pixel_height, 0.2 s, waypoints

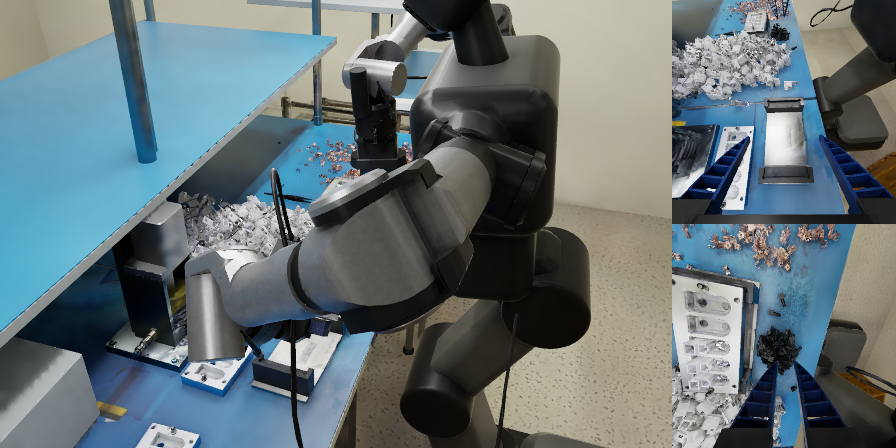R 103 679 1186, 11 99 5, 98 -10 -16, 23. L -70 643 732, 27 67 69, 93 0 -37, 102. Camera 755, 0 54 84, 100 0 0

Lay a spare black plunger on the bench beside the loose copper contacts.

R381206074500529497501 L293318111500500500501
